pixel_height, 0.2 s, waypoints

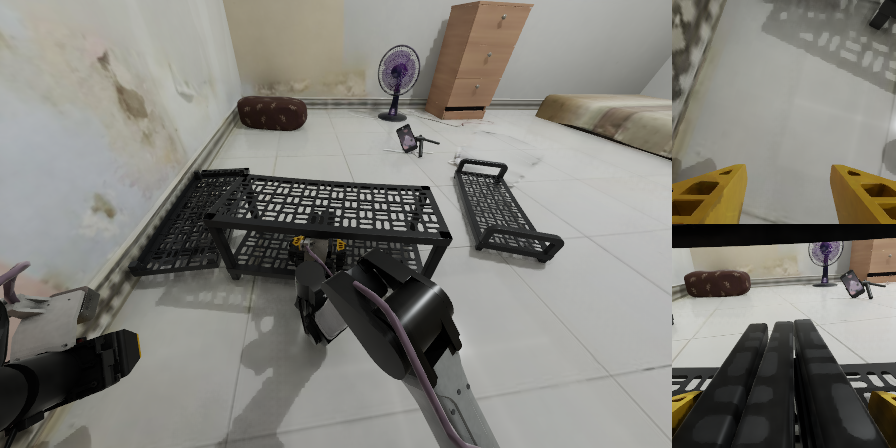R -34 437 431, 9 -6 99, 100 3 -9, 93. L -336 370 117, -23 82 52, 92 0 40, 47. Camera 547, 2 65 76, 100 -3 0

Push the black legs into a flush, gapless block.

R319248098501500497501 L104357177500500501499
